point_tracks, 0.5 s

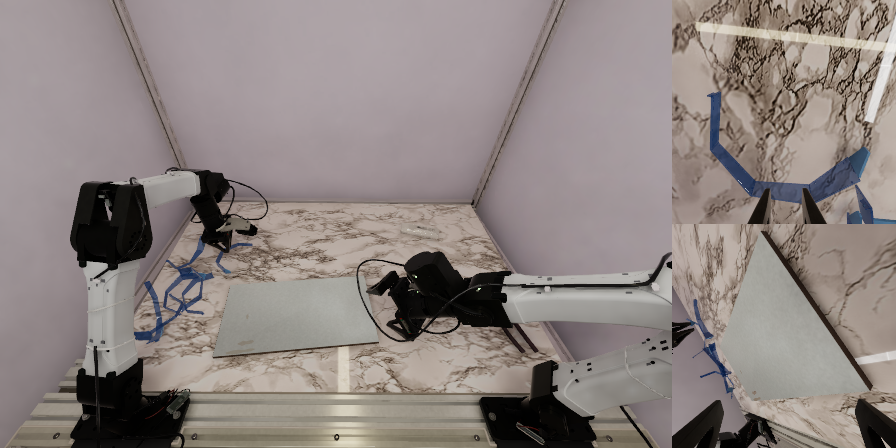R 106 195 627, -59 29 75, 52 85 8, 93. L -340 73 827, 8 75 66, 11 65 -75, 21. Camera 647, 2 -77 -64
0: (423.9, 303.4, 0.536)
1: (368.9, 286.9, 0.622)
2: (393.1, 326.4, 0.631)
10: (211.8, 217.8, 0.748)
11: (225.3, 252.2, 0.811)
12: (228.0, 242.8, 0.842)

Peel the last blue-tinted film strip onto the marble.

0: (436.6, 303.8, 0.518)
1: (377.6, 285.4, 0.602)
2: (401.7, 326.8, 0.613)
10: (217.3, 218.3, 0.762)
11: (226.9, 252.6, 0.824)
12: (228.8, 243.8, 0.854)
